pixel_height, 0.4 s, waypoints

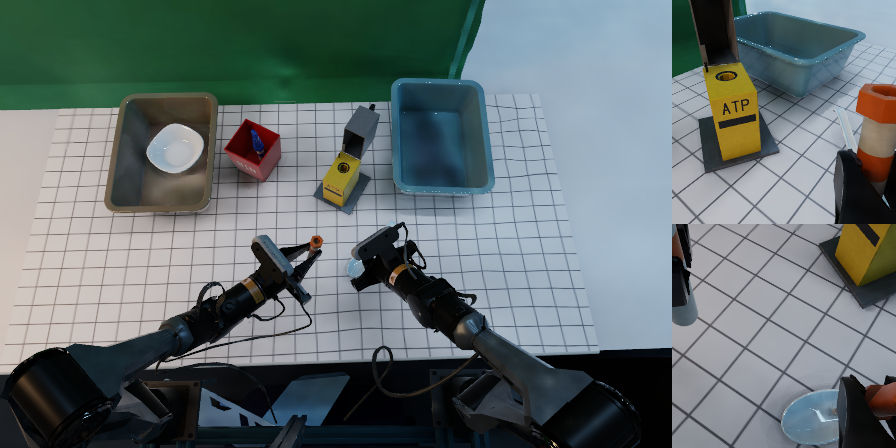R 72 784 215, -41 70 58, 82 1 57, 15. L -38 737 200, 74 26 62, 64 0 -77, 16. Camera 878, 1 94 33, 100 -1 0

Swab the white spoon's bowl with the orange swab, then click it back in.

R366254092499497499485 L312251141500500500484
